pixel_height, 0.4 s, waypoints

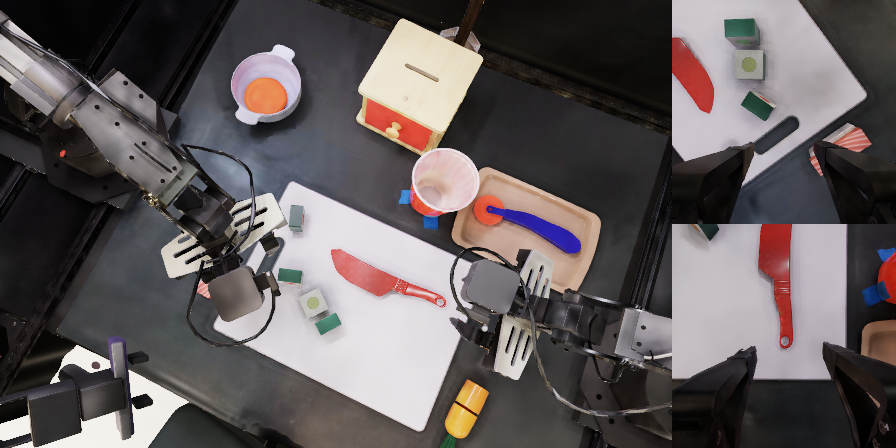R 175 610 36, -49 85 21, 38 -1 93, 52. L -119 607 91, 18 95 -23, -89 6 -46, 48. Camera 717, 0 97 23, 100 0 0

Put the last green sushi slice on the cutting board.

R464301107500500500501 L248257111500500499501
